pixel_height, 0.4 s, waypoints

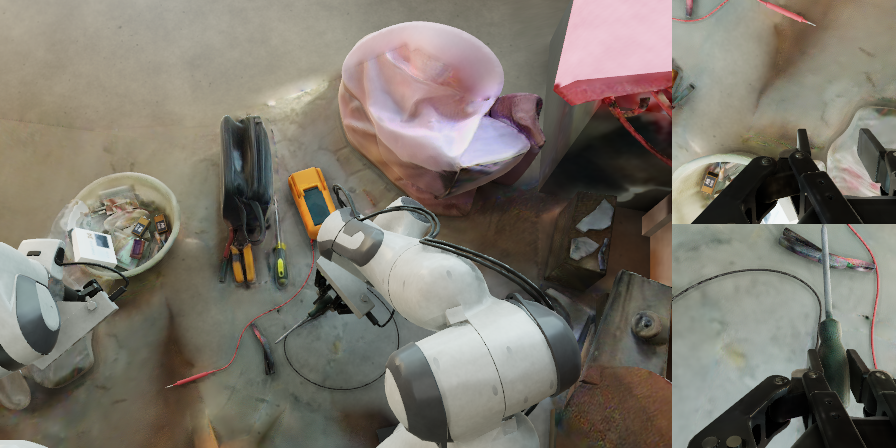R -29 1225 340, -51 81 -29, -63 -13 76, 24. L -444 1026 250, 9 100 0, -74 7 -67, 41. Camera 1315, 0 92 40, 100 0 0

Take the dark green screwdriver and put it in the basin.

R249276122514447523486 L140295234506558472499
